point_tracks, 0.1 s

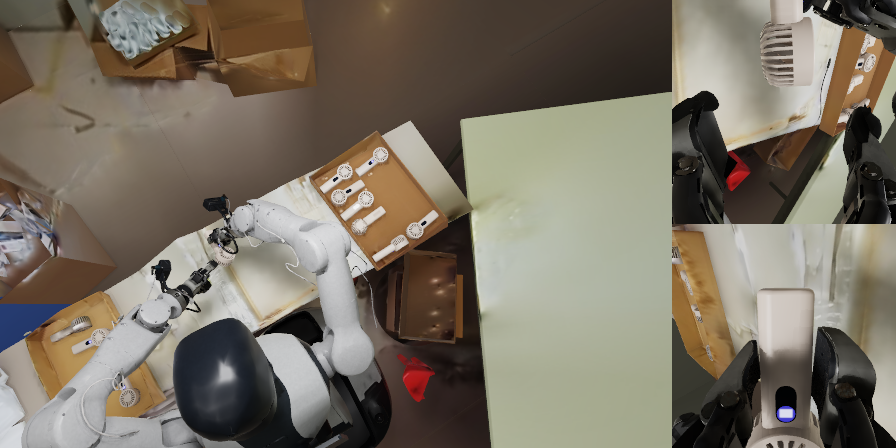R -414 55 1334, -70 29 65, 63 -17 76, 35. L -400 152 1242, 36 -43 83, 49 -66 -56, 77. Camera 1490, -1 -21 -98
0: (233.0, 230.1, 1.256)
1: (207.3, 241.7, 1.314)
2: (221.2, 238.5, 1.355)
10: (184.0, 293.8, 1.143)
11: (214.7, 262.6, 1.215)
12: (205.1, 280.8, 1.269)

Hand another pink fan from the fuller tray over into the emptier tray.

0: (232.4, 230.4, 1.254)
1: (211.1, 241.1, 1.324)
2: (216.2, 239.9, 1.340)
10: (184.0, 293.8, 1.142)
11: (214.7, 262.3, 1.214)
12: (205.1, 280.6, 1.269)
